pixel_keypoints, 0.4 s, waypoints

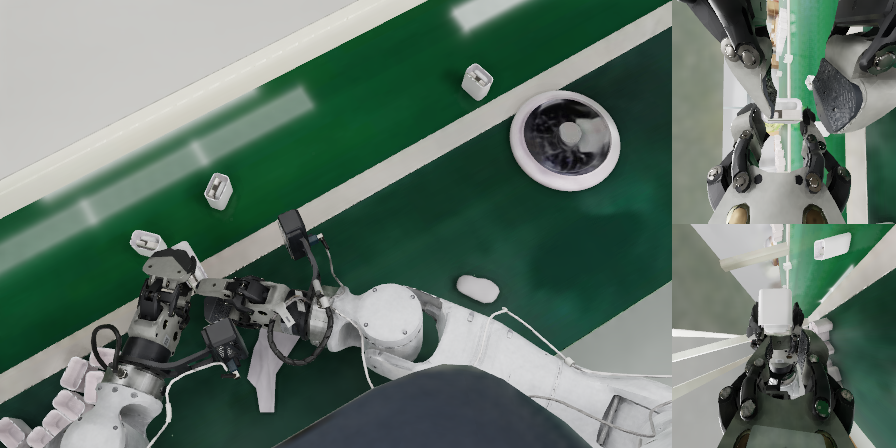R -167 91 912, -96 -16 24, 12 52 84, 35. L -202 57 923, 26 -84 48, 14 52 84, 46. Camera 1035, 0 -32 -95

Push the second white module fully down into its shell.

R455619508363579510374606505 L313691500354578493342551507
